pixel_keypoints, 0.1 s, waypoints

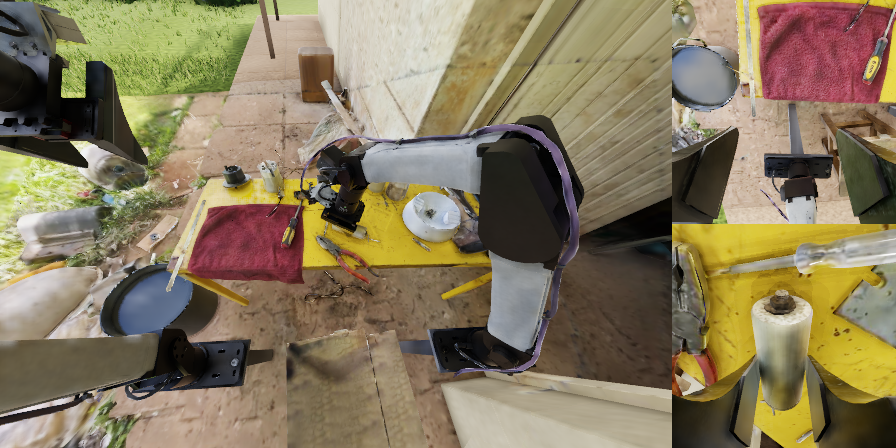R 42 10 577, -18 48 86, 36 -78 51, 40. L -349 -104 287, -4 8 100, 100 -5 4, 87. Camera 515, 2 -55 -84

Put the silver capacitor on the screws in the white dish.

R525472500512509517515501482 L138318522
